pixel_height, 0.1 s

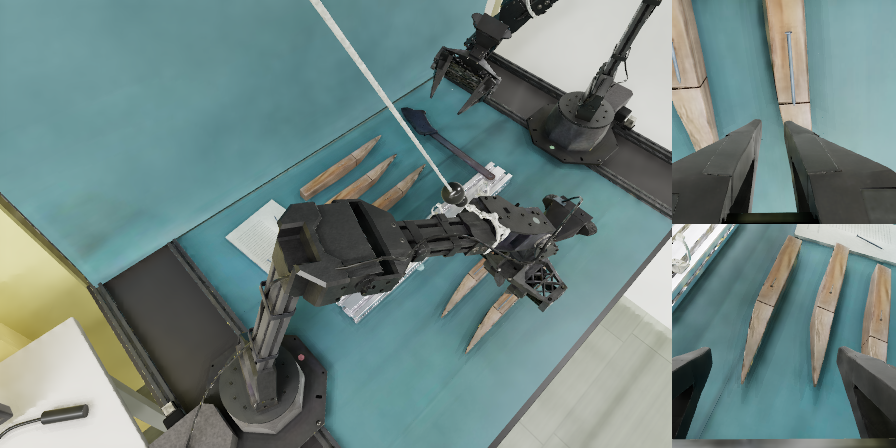R 246 642 762, -55 31 -78, -84 -21 51, 65. L 302 697 344, 16 98 7, 60 -4 -80, 11. Camera 792, 0 83 56, 100 0 0

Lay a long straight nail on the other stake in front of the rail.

R447101151500500500501 L499271126511504480499
